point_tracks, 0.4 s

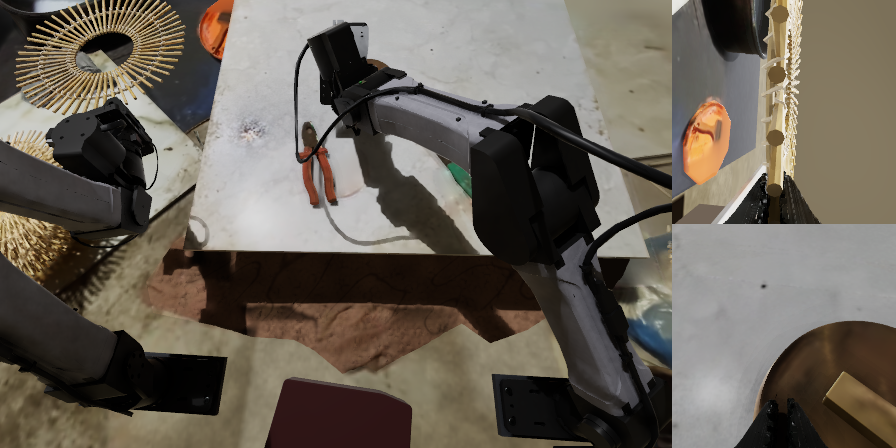R 23 -294 654, 1 -56 83, 100 1 0, 7. L -390 -211 574, -39 -80 46, -8 -46 -88, 6. Camera 703, -3 -36 -93
0: (348.9, 90.5, 0.555)
1: (340.7, 77.2, 0.654)
2: (354.4, 77.3, 0.654)
10: (120.6, 152.1, 0.519)
11: (109.4, 98.3, 0.562)
12: (119.5, 110.1, 0.586)

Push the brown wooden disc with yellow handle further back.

0: (372.3, 102.8, 0.571)
1: (358.7, 94.8, 0.677)
2: (371.8, 93.9, 0.676)
10: (120.6, 152.2, 0.519)
11: (110.6, 99.8, 0.565)
12: (118.3, 108.7, 0.583)
